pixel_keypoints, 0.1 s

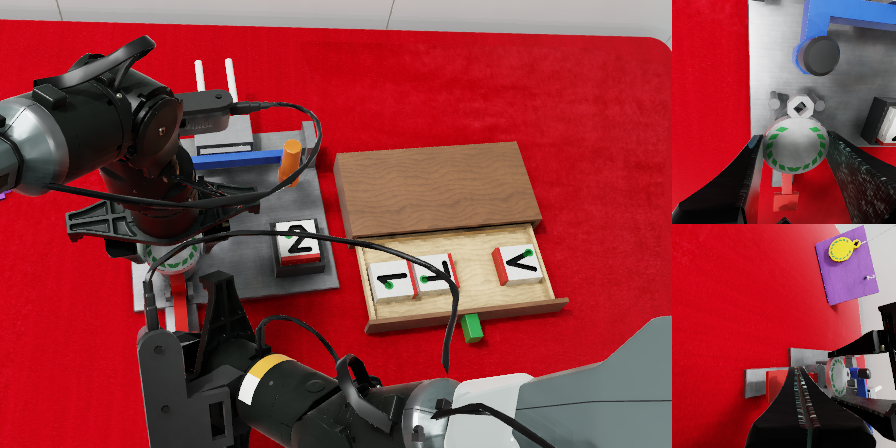R -142 107 628, -71 -17 68, -4 -96 -28, 0. L -159 20 685, -14 43 89, 96 -15 22, 55. Camera 690, 13 -48 -87

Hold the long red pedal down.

R424756522343707523341677523 L331449515372526511308539516
